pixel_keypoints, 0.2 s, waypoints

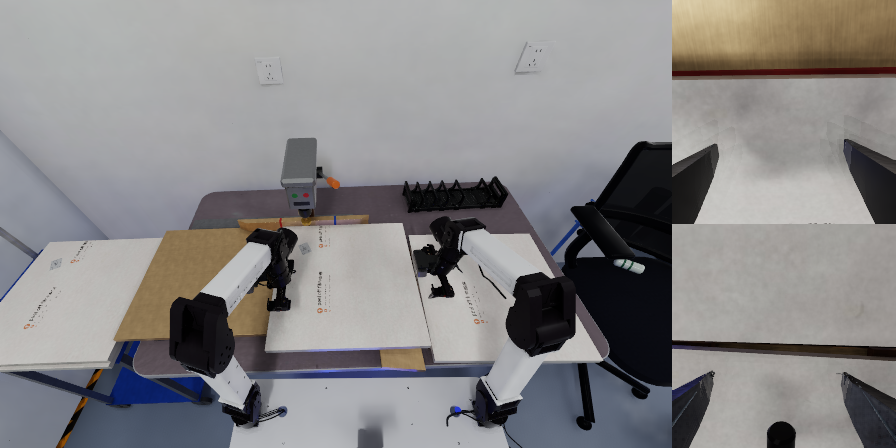R 277 179 853, -19 68 71, -3 -73 69, 87. L -149 208 830, 3 68 73, -3 -73 68, 87. Camera 863, -3 -67 -75

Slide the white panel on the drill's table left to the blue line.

R602558523591618520582568524 L443571500451580503448633496
